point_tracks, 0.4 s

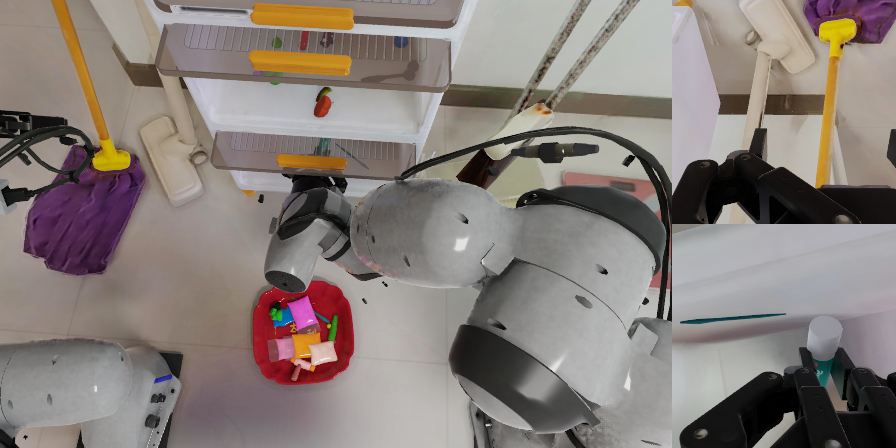R -32 -146 950, 14 -70 70, -95 -30 -10, 21. L -439 -143 649, 2 -19 98, -100 -7 1, 89. Camera 969, 0 -33 -94
0: (310.9, 192.4, 0.867)
1: (330.1, 158.5, 0.952)
2: (311.9, 152.6, 0.948)
10: (-34.7, 122.4, 0.531)
11: (-2.7, 122.9, 0.649)
12: (71.4, 128.0, 0.648)

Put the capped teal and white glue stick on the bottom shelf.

0: (314.2, 188.8, 0.880)
1: (328.2, 155.1, 0.967)
2: (317.7, 151.9, 0.964)
10: (-33.9, 122.7, 0.532)
11: (-2.0, 123.2, 0.650)
12: (72.1, 128.5, 0.649)
